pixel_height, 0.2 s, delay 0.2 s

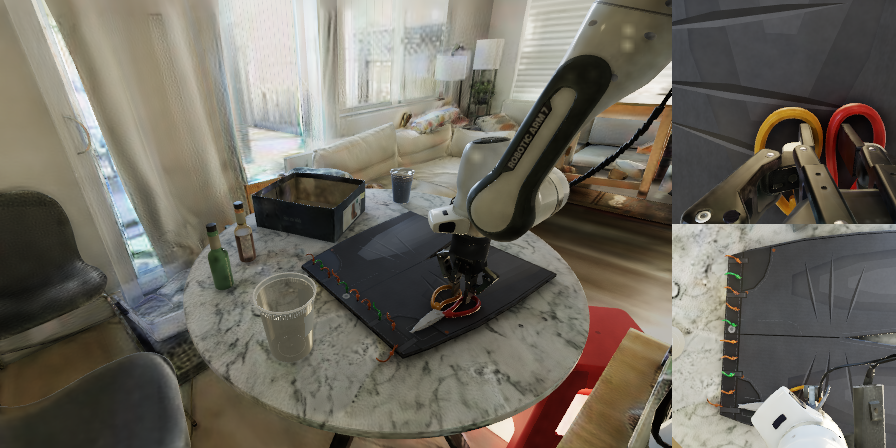R 264 481 580, 0 100 0, 61 0 -79, 26. Camera 515, -1 45 89, 100 3 0

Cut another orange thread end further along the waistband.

R443287034500502500474
